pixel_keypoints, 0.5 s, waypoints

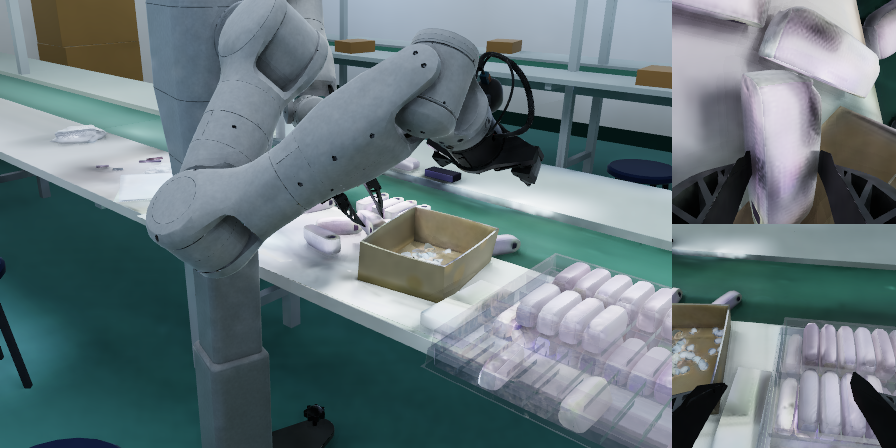R 235 -70 919, 49 33 81, 79 22 -57, 82. L 74 -9 1379, 49 82 29, 84 -53 8, 44. Camera 557, 0 -93 -36

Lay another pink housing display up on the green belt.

L517399520541468530524482519
